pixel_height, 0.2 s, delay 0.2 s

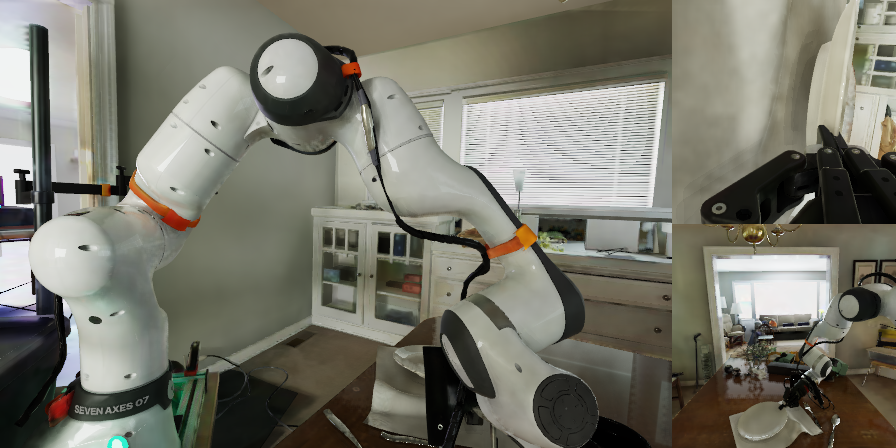R 246 360 623, 2 44 90, 3 -90 44, 3. Camera 410, 0 8 100, 100 -2 0

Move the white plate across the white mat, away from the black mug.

R454389033493499499497
